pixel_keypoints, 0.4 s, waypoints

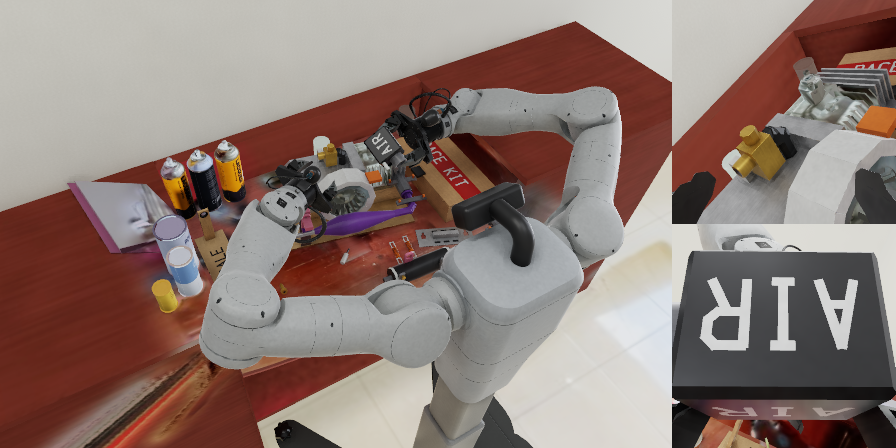R 105 -165 1269, -80 45 -40, -56 -81 20, 66. L -36 -121 1290, 35 -45 82, 79 62 0, 70. Camera 1178, 0 -65 -76

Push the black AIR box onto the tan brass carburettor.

R583364500551405503540382497 L439487540463468550424461547
